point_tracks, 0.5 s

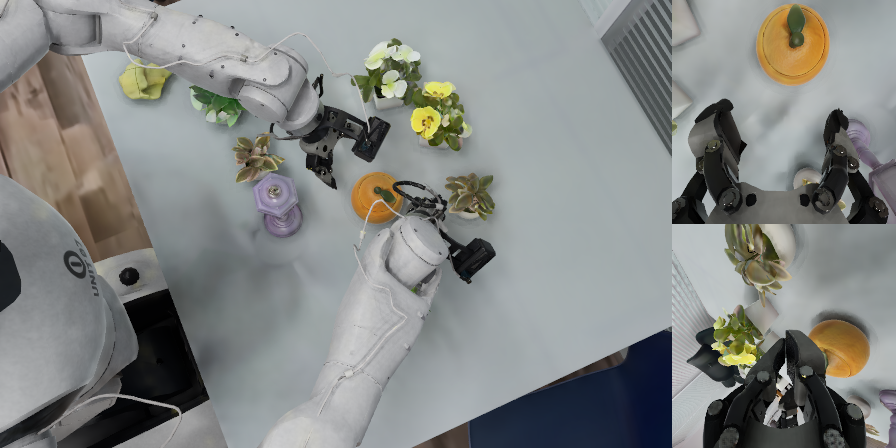R 167 -32 1116, 29 -32 90, -61 67 43, 0. L 14 -113 1144, 44 41 80, -42 88 -21, 86. Camera 1191, 0 -24 -97
0: (418.5, 228.2, 1.007)
1: (433.7, 202.3, 1.111)
2: (426.1, 210.0, 1.120)
10: (312.5, 127.1, 1.048)
11: (331.3, 187.3, 1.133)
12: (355.8, 137.1, 1.155)

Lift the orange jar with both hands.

0: (418.6, 228.4, 1.007)
1: (433.7, 202.3, 1.111)
2: (426.2, 210.0, 1.120)
10: (323.2, 134.2, 1.049)
11: (339.4, 193.7, 1.135)
12: (364.3, 144.2, 1.158)
